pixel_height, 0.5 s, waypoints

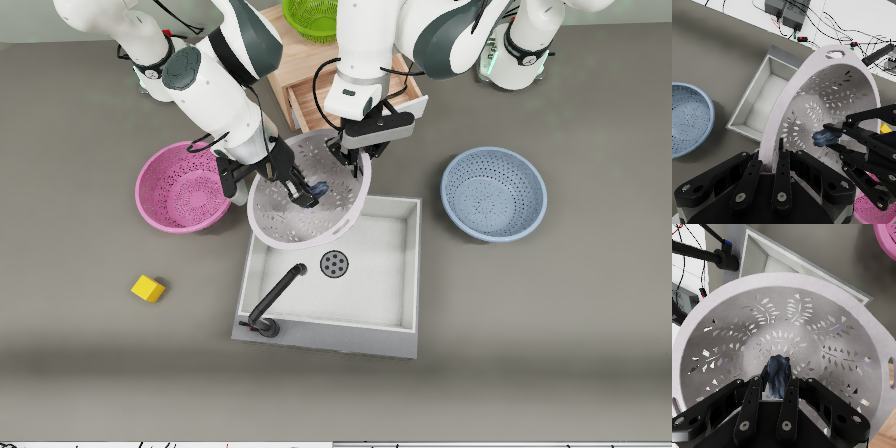R -80 745 330, 42 89 -16, -35 32 88, 33. L 20 724 378, -3 94 -34, -94 -15 -32, 15. Camera 1026, -3 94 34, 100 4 0

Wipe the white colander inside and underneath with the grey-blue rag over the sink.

R310195284501499500467 L358169302500500501485
